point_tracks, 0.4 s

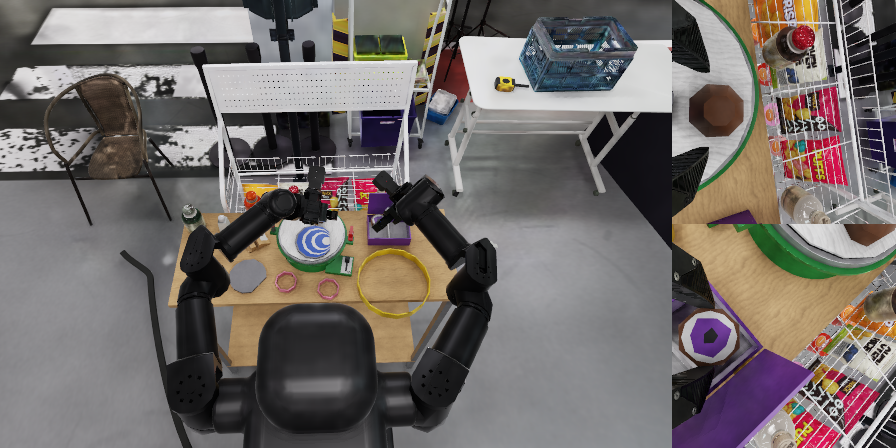R 151 -9 1423, -33 27 91, 64 -64 42, 52. L -56 -32 1375, 6 5 100, 99 12 -7, 69. Camera 1361, 1 -55 -84
0: (395.6, 211.1, 1.314)
1: (373.5, 228.0, 1.407)
2: (385.8, 214.8, 1.438)
10: (315.4, 211.6, 1.256)
11: (332.5, 216.1, 1.372)
12: (306.2, 212.9, 1.378)

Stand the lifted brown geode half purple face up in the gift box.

0: (395.1, 214.7, 1.331)
1: (373.8, 230.5, 1.426)
2: (384.7, 218.7, 1.454)
10: (316.3, 212.4, 1.274)
11: (333.2, 216.9, 1.391)
12: (307.1, 213.8, 1.397)
